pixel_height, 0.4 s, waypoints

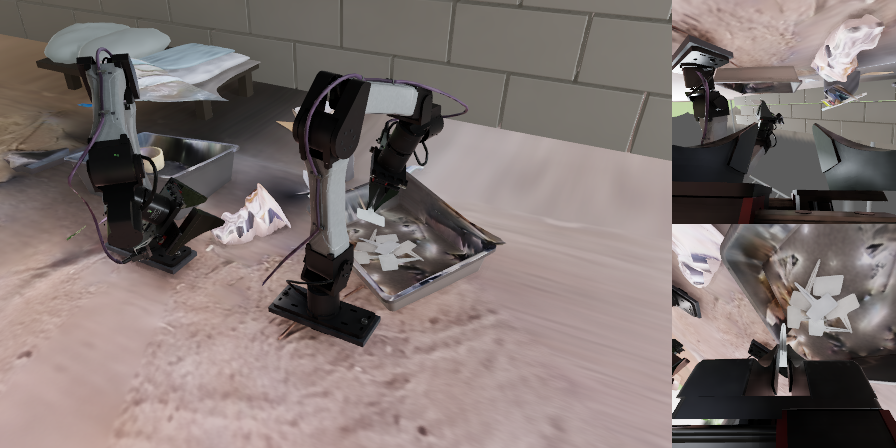R 75 625 1017, -35 91 24, 93 36 -2, 11. L -261 593 934, 60 68 42, -52 -6 85, 87. Camera 790, 0 56 83, 100 1 0

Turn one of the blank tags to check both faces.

R427223106506450462489
